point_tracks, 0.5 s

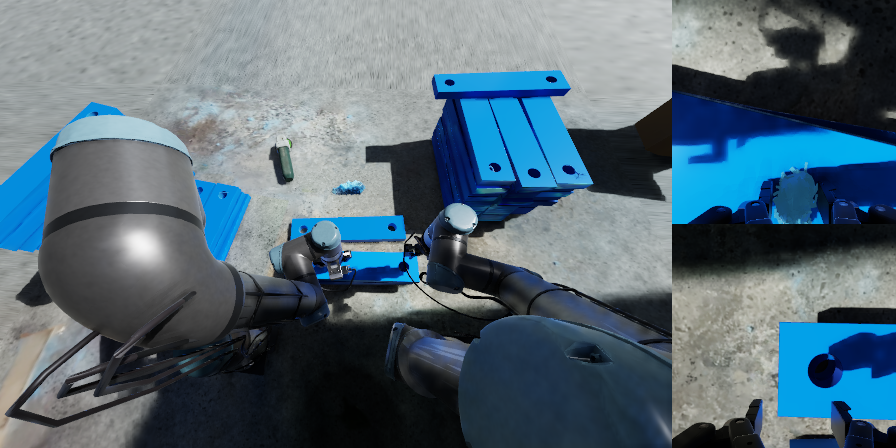R 291 112 784, 5 40 91, -100 -1 6, 56. L -8 152 861, 6 41 91, -98 21 -3, 39. Camera 968, -5 -40 -91
0: (430.9, 245.1, 0.674)
1: (430.5, 256.1, 0.782)
2: (408.2, 255.8, 0.786)
10: (331.5, 254.8, 0.751)
11: (326.3, 265.2, 0.860)
12: (341.3, 262.0, 0.862)

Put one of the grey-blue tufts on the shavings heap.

0: (430.9, 245.1, 0.674)
1: (430.4, 256.1, 0.782)
2: (408.2, 255.8, 0.786)
10: (331.5, 255.0, 0.754)
11: (326.2, 265.4, 0.862)
12: (341.3, 262.1, 0.864)
